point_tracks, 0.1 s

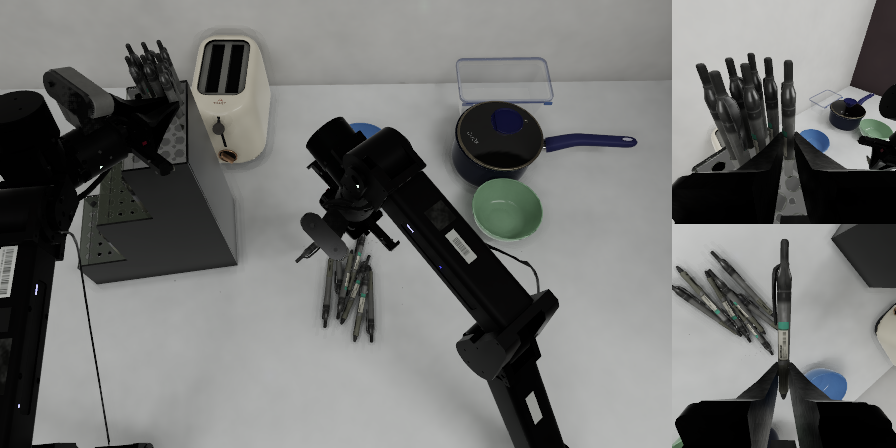R 14 -9 833, -15 26 95, -68 -73 9, 9. L -215 -152 676, 62 -57 54, 77 56 -30, 10. Camera 902, -1 -44 -90
0: (359.5, 194.9, 0.718)
1: (351.2, 225.3, 0.832)
2: (338.7, 211.7, 0.834)
10: (88.3, 152.5, 0.611)
11: (177.4, 111.8, 0.672)
12: (161.7, 100.5, 0.680)

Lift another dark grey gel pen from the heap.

0: (355.2, 191.7, 0.714)
1: (344.3, 220.2, 0.827)
2: (336.1, 210.7, 0.829)
10: (88.2, 152.6, 0.612)
11: (174.8, 110.0, 0.673)
12: (164.2, 102.4, 0.679)
